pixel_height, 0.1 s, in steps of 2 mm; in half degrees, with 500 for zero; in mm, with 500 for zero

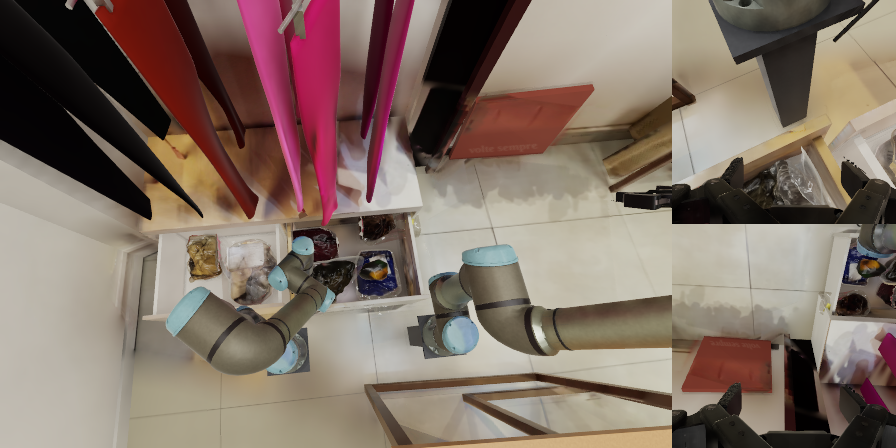R 660 661 294, -4 88 48, -99 2 -14, 88. L -134 1371 152, -7 89 -45, -94 9 33, 87. Camera 1764, 0 95 32, 100 0 0

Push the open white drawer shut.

L286319177485457512501
